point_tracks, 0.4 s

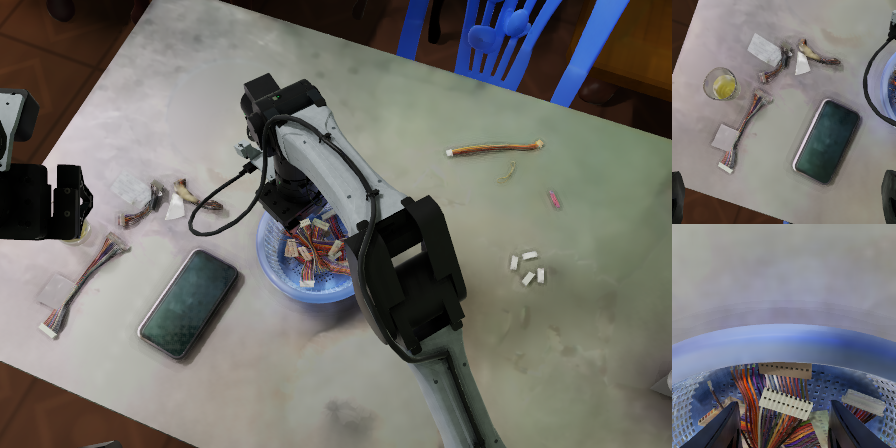R -53 -9 916, -1 49 87, 74 -59 34, 44. L -303 -25 621, 4 -5 100, 100 3 -3, 98. Camera 872, 0 -42 -91
0: (296.7, 172.6, 0.811)
1: (283.7, 231.0, 0.905)
2: (316.5, 205.8, 0.927)
10: (-42.2, 200.7, 0.501)
11: (92.8, 201.0, 0.619)
12: (-22.5, 197.1, 0.623)

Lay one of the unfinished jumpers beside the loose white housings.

0: (296.5, 177.0, 0.819)
1: (283.6, 233.8, 0.913)
2: (315.7, 209.1, 0.935)
10: (-42.3, 200.7, 0.501)
11: (92.8, 200.9, 0.619)
12: (-22.5, 197.0, 0.623)
